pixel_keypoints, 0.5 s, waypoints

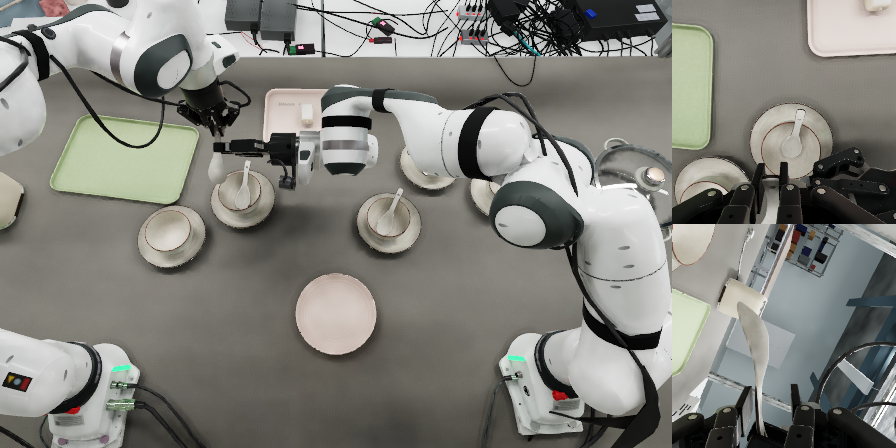R -263 -173 912, -100 -1 -7, 7 6 -100, 36. L -271 -215 918, -3 40 92, 100 2 3, 16. Camera 1039, 3 -39 -92

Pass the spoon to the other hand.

R434387507385388512379383505 L369306500387361500378360500
